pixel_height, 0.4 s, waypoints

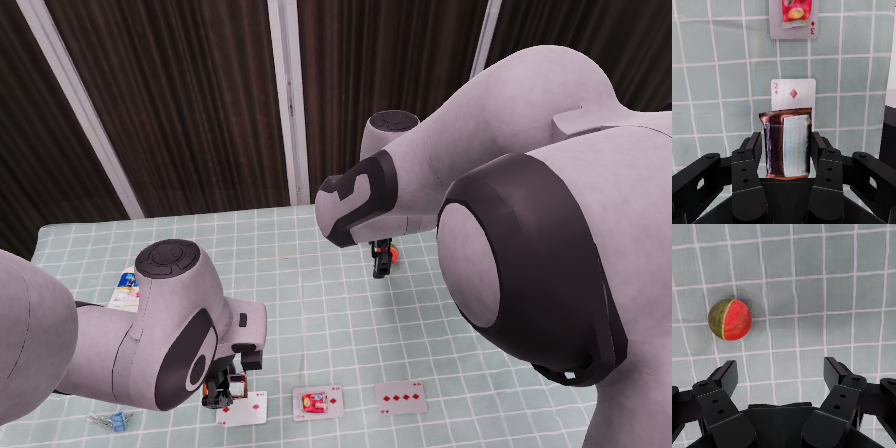R 74 712 538, -1 100 2, 7 2 -100, 74. L -185 726 293, 1 100 -3, 8 -3 -100, 43. Camera 809, -1 75 66, 100 1 0

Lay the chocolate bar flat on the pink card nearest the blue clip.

R387236096497497500499 L239399056503498501484
